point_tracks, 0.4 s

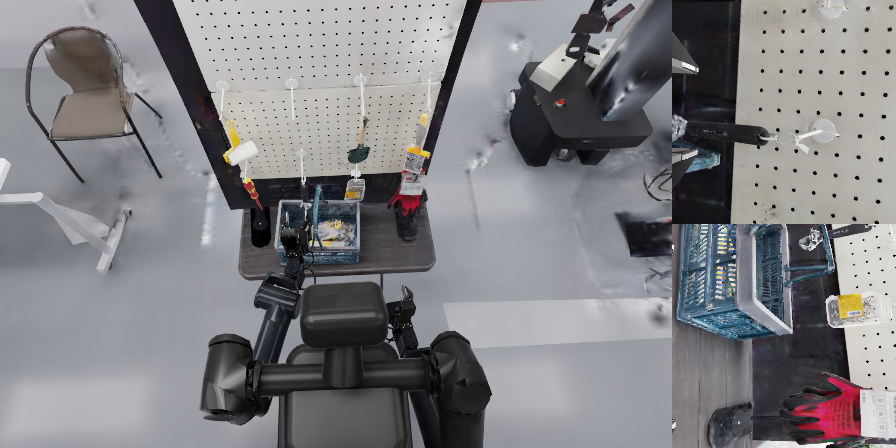R 162 207 1291, -23 -73 64, 97 -14 19, 107. L -126 -27 1260, -3 -84 55, 100 -6 -4, 55. Camera 1400, -2 -46 -89
0: (397.3, 318.9, 1.214)
1: (366.8, 290.0, 1.279)
2: (403.1, 283.3, 1.303)
10: (295.8, 248.2, 1.194)
11: (308.5, 215.0, 1.258)
12: (285.4, 216.4, 1.261)

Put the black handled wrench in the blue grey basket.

10: (304.2, 239.4, 1.199)
11: (315.5, 206.0, 1.259)
12: (292.5, 207.3, 1.260)
